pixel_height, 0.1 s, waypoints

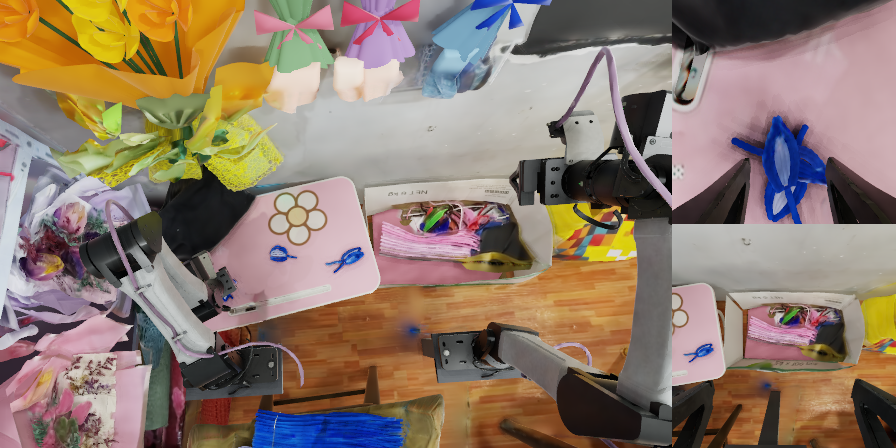R 339 537 244, -3 89 45, 100 0 8, 90. L -345 983 136, -20 91 37, 88 -1 48, 49. Camera 1029, -1 96 29, 100 1 0

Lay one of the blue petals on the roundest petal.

L218281030500498501499
